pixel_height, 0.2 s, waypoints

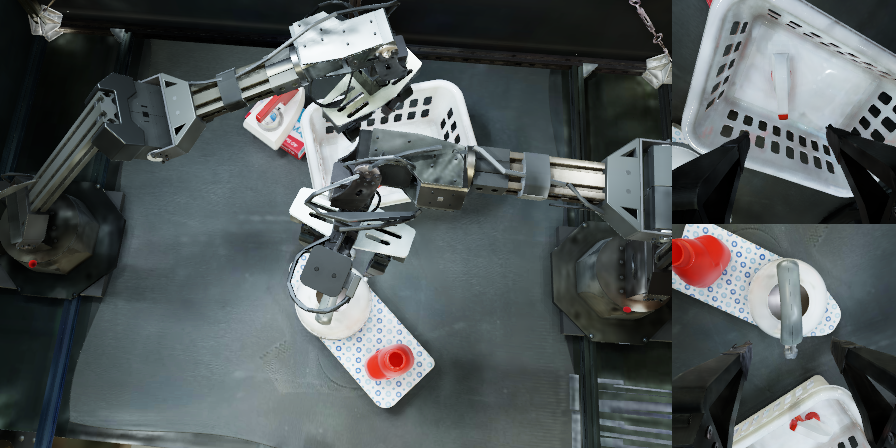R 22 748 167, -11 95 -31, -92 2 39, 60. L 61 779 387, -1 100 2, 77 0 64, 61. Camera 956, 1 96 28, 100 -1 0

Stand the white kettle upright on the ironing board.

R344261210499500502501 L369124178500500500501
